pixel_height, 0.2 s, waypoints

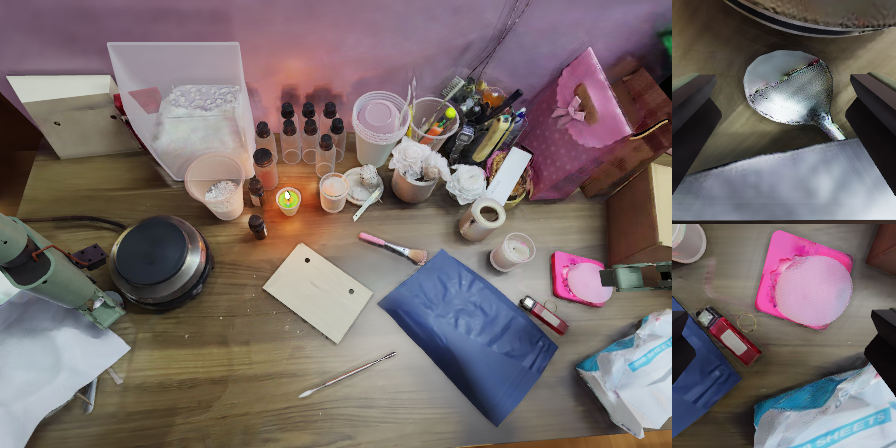R 443 483 153, -1 97 26, 100 0 7, 75. L -332 590 138, -3 100 -3, 76 0 -65, 60. Camera 626, 5 91 42, 100 -5 0

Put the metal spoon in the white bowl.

R634275144500500500500 L103300029500500500502
